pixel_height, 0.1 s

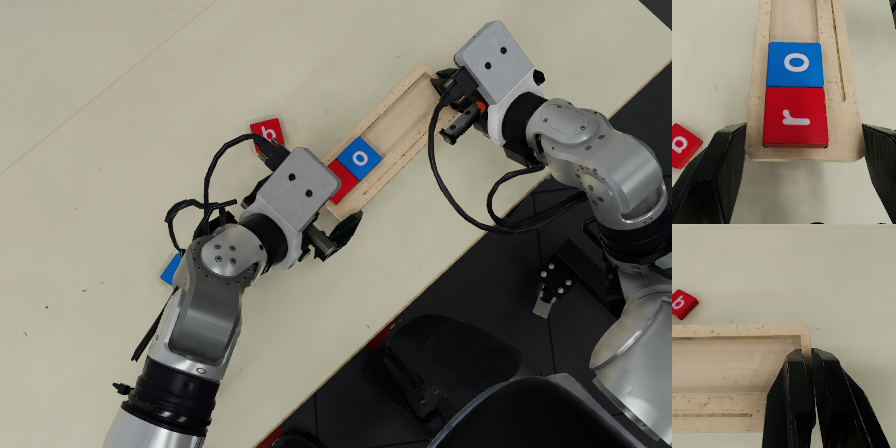R 107 754 314, -60 55 57, 70 2 71, 6. L -5 759 198, 55 62 55, 71 -1 -70, 62. Camera 845, 0 98 22, 100 0 0

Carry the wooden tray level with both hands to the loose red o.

R420114082500504497494 L305223079499505501459
